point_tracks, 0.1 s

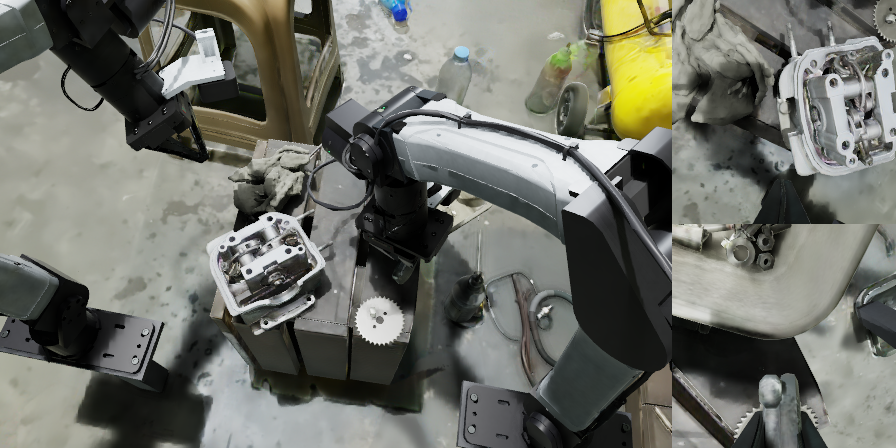R 93 42 701, 15 53 83, 82 41 -41, 15. L -167 -88 643, 45 51 73, 31 68 -66, 0. Camera 720, -1 -45 -89
0: (402.0, 204.7, 0.601)
1: (395.0, 249.8, 0.708)
2: (418.2, 261.2, 0.694)
10: (125.7, 81.6, 0.556)
11: (199.7, 156.6, 0.637)
12: (197.5, 146.8, 0.650)

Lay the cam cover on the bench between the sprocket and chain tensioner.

0: (399.2, 214.2, 0.614)
1: (399.1, 259.8, 0.718)
2: (412.3, 265.8, 0.709)
10: (125.5, 81.3, 0.555)
11: (199.6, 156.3, 0.637)
12: (197.4, 146.5, 0.650)
